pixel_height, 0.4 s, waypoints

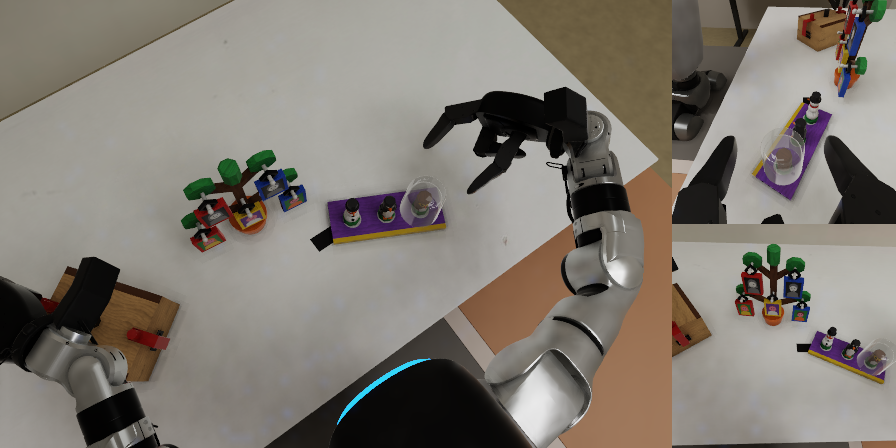R 164 617 305, -67 50 -54, -63 0 78, 81, tips -5 51 146, -3 147 143, -47 55 75. L -430 659 97, -14 98 10, -76 -17 63, 27, tips 12 83 134, 13 128 132, 55 59 67. Camera 765, -1 95 32, 100 1 0

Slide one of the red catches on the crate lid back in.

R448164148500500501507t500501500i500499500 L049310098500500498508t500501500i500500500m500500500
